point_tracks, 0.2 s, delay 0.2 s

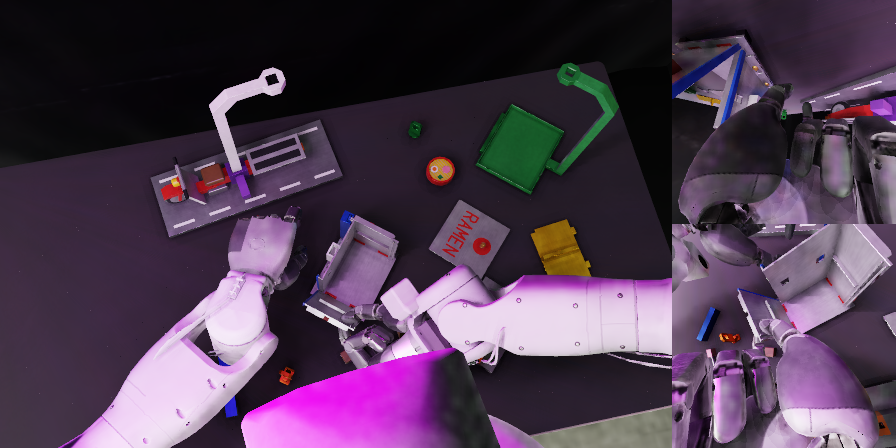R 13 145 980, -75 -33 58, 36 -93 -5, 1, tips -42 -90 193, -41 -95 192, -28 -77 98, -6 -78 91, 12 -85 82. L -60 21 1048, 24 -6 97, -21 -98 0, 29, tips -47 78 196, -47 116 196, -26 79 99, -6 81 93, 13 87 83. Camera 1059, 0 -30 -96
0: (410.8, 358.3, 0.911)
1: (342.1, 328.7, 0.981)
2: (347.1, 315.8, 0.979)
3: (-0.042, -0.090, 0.193)
4: (-0.041, -0.095, 0.192)
5: (-0.028, -0.077, 0.098)
6: (-0.006, -0.078, 0.091)
7: (0.012, -0.085, 0.082)
10: (272.7, 243.8, 0.932)
11: (294.7, 222.3, 1.048)
12: (301.3, 252.4, 1.048)
13: (-0.047, 0.078, 0.196)
14: (-0.047, 0.116, 0.196)
15: (-0.026, 0.079, 0.099)
16: (-0.006, 0.081, 0.093)
17: (0.013, 0.087, 0.083)

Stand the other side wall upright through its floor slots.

0: (418.5, 342.9, 0.912)
1: (346.2, 320.3, 0.978)
2: (351.3, 307.7, 0.980)
3: (-0.042, -0.089, 0.194)
4: (-0.042, -0.096, 0.192)
10: (272.8, 243.9, 0.932)
11: (294.7, 222.2, 1.048)
12: (301.4, 252.6, 1.048)
